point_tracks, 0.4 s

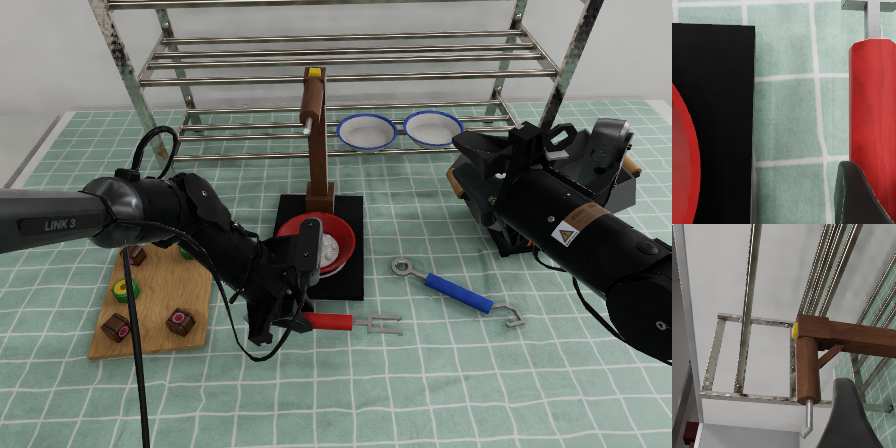R 138 -70 444, -48 -57 67, 21 67 72, 36. L -43 122 555, 51 62 60, -6 72 -69, 19. Camera 528, -1 -69 -72
0: (562.6, 221.8, 0.364)
1: (467.8, 135.1, 0.424)
2: (466.9, 177.0, 0.464)
10: (245.0, 265.5, 0.483)
11: (301.4, 330.0, 0.541)
12: (304.8, 303.8, 0.569)

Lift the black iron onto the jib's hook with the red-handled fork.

0: (544.8, 225.4, 0.370)
1: (455.0, 135.1, 0.425)
2: (449.2, 178.5, 0.466)
10: (242.5, 258.7, 0.475)
11: (300.8, 317.6, 0.541)
12: (302.7, 304.2, 0.555)
